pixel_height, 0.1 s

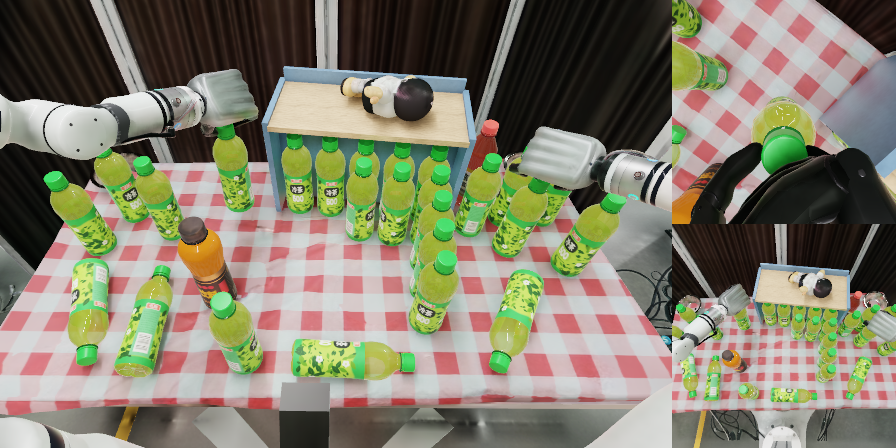R 369 496 525, 11 97 20, -86 0 51, 46, tips -36 93 116, -53 129 134, -44 85 76, -55 85 59, -71 83 44. L -200 444 602, -15 97 17, 79 2 61, 30, tips 27 97 111, 49 122 134, 51 84 90, 60 82 69, 72 87 49. Camera 704, 0 76 65, 100 0 0

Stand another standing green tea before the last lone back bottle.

R540183199500500501502t500500500i500500500 L250137262501499498470t500500500i500500500
